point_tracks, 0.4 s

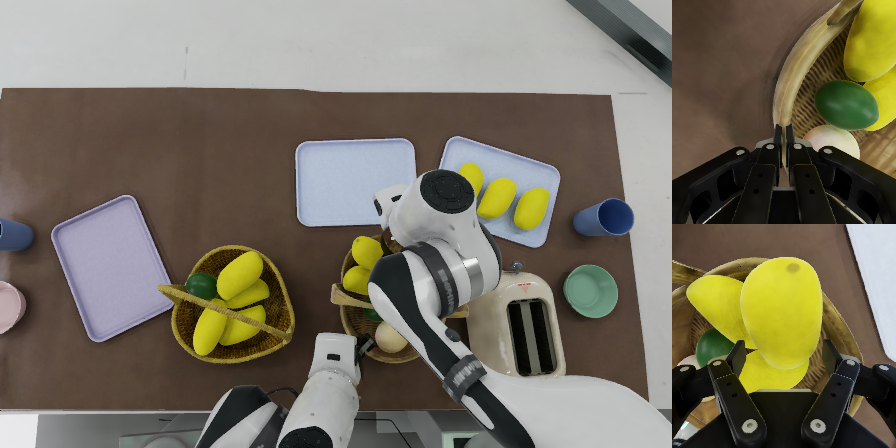R 105 79 766, -12 36 93, 39 -84 38, 76. L 40 252 746, 22 -7 97, 71 -68 -21, 6. Camera 851, 2 -16 -99
0: (400.2, 243.4, 0.655)
1: (376.7, 280.6, 0.748)
2: (391.6, 241.4, 0.785)
10: (343.6, 370.1, 0.630)
11: (359.5, 339.7, 0.744)
12: (350.7, 347.1, 0.749)

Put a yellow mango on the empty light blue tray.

0: (390.8, 244.0, 0.657)
1: (368.6, 280.7, 0.750)
2: (384.2, 241.8, 0.786)
10: (343.5, 369.9, 0.630)
11: (358.5, 340.5, 0.744)
12: (351.7, 346.2, 0.748)
